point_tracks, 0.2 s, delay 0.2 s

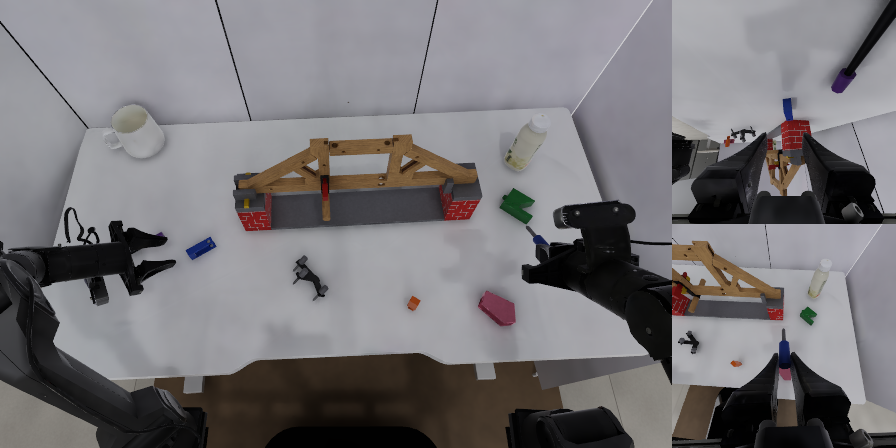R 307 40 617, -8 -21 97, 99 -11 5, 14. L -331 56 820, 68 -6 73, -44 -83 34, 44. Camera 834, -2 -44 -90
0: (607.3, 280.0, 0.500)
1: (538.3, 253.0, 0.616)
2: (560.8, 250.3, 0.617)
10: (94.9, 260.8, 0.732)
11: (158.2, 239.1, 0.831)
12: (168.3, 267.7, 0.809)

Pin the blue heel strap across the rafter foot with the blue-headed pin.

0: (607.5, 280.0, 0.500)
1: (542.9, 252.5, 0.616)
2: (556.3, 250.8, 0.617)
10: (98.1, 265.3, 0.746)
11: (158.2, 242.8, 0.848)
12: (170.4, 269.2, 0.824)
